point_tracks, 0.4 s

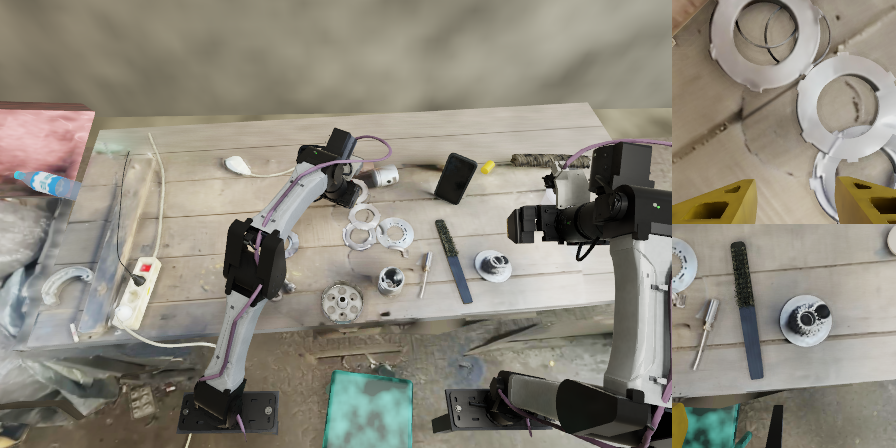R 384 8 682, 1 9 100, 100 -1 -1, 94. L 17 -72 975, 21 20 96, 88 38 -27, 34. Camera 898, -1 -53 -85
0: (587.3, 222.4, 0.562)
1: (512.7, 228.7, 0.682)
2: (574.9, 227.9, 0.681)
10: (332.4, 183.0, 0.860)
11: (351.7, 200.6, 0.968)
12: (333.4, 193.2, 0.983)

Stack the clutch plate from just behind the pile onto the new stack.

0: (587.3, 222.4, 0.562)
1: (512.7, 228.6, 0.682)
2: (574.9, 227.8, 0.681)
10: (348.3, 185.9, 0.884)
11: (362.6, 200.3, 0.997)
12: (342.9, 195.3, 1.006)
